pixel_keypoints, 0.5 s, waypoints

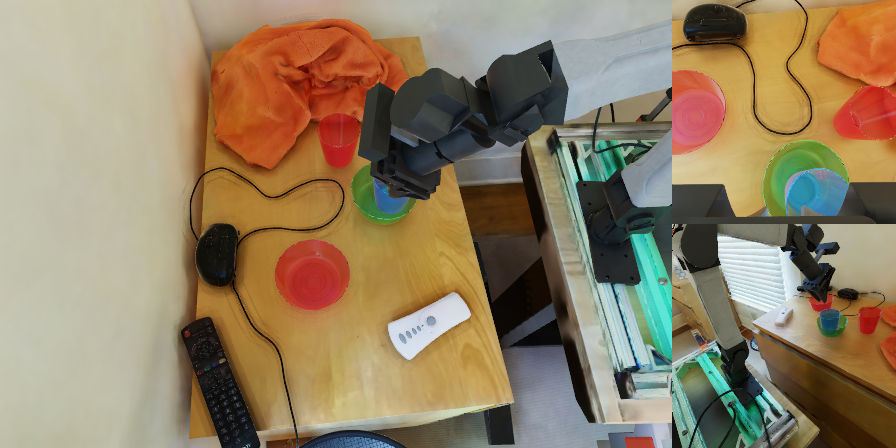R 95 -60 665, -55 21 81, 14 -93 34, 29. Camera 694, 0 -46 -89

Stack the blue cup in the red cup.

R609420549557474553560437548
